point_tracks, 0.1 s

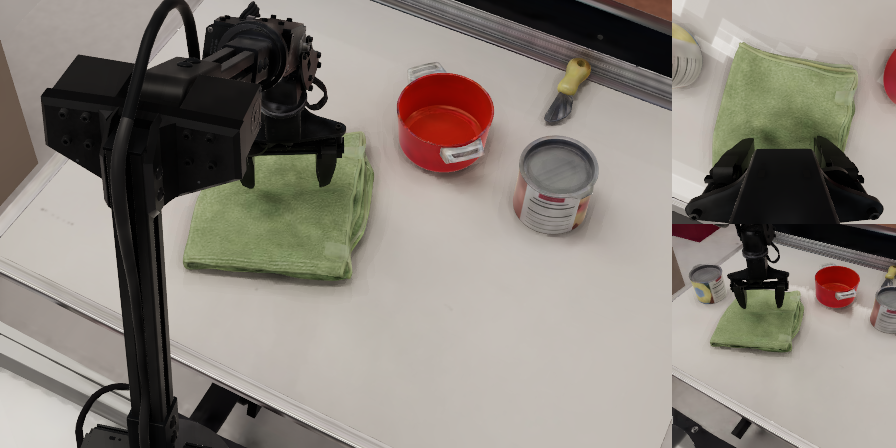R -43 -47 957, 0 55 83, 100 -3 2, 56. Camera 809, 0 -57 -82
0: (280.3, 76.8, 0.857)
1: (241.5, 170.6, 0.956)
2: (329.8, 168.2, 0.958)

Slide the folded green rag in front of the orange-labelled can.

0: (281.1, 92.1, 0.871)
1: (242.7, 183.2, 0.970)
2: (329.8, 181.1, 0.971)
